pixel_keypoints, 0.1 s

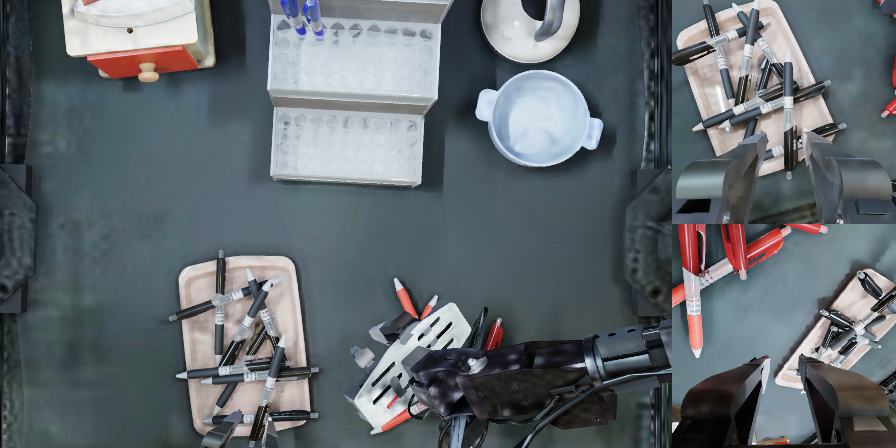R 37 139 764, -44 0 90, -72 60 -36, 22. L -98 234 772, 13 -43 89, 96 29 0, 27. Camera 852, 1 -2 -100

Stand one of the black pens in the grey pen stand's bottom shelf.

R583720489534672488515711492 L388893492435809493399793494
